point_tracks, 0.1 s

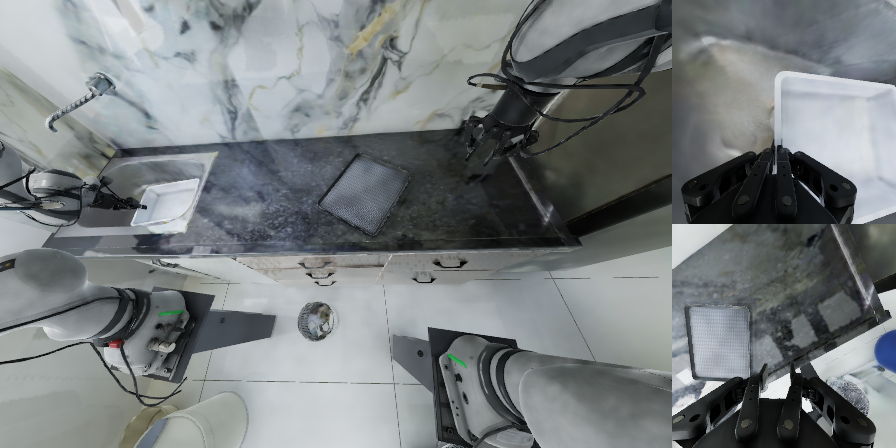R 366 -169 484, 7 46 89, 86 43 -29, 40. L -971 -83 946, 29 14 95, 93 -25 -25, 5. Camera 659, -7 -46 -89
0: (514.2, 112.4, 0.377)
1: (466.0, 154.6, 0.492)
2: (491.0, 162.2, 0.475)
10: (108.7, 201.5, 0.832)
11: (144.7, 206.9, 0.943)
12: (141.3, 208.3, 0.949)

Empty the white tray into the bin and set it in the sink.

0: (514.2, 112.4, 0.377)
1: (466.0, 154.7, 0.492)
2: (491.0, 162.2, 0.475)
10: (119.0, 203.3, 0.879)
11: (151.7, 207.7, 0.990)
12: (149.1, 208.7, 0.995)
